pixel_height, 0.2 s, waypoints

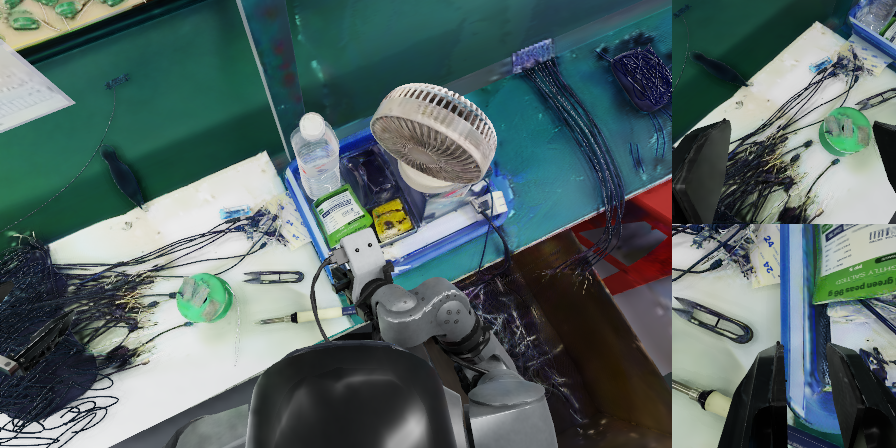R 9 643 91, -43 77 47, 88 24 41, 22. L -343 464 24, 31 61 73, 93 -3 -38, 80. Camera 720, 0 97 25, 100 0 0

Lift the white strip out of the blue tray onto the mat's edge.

R338265060500500501499
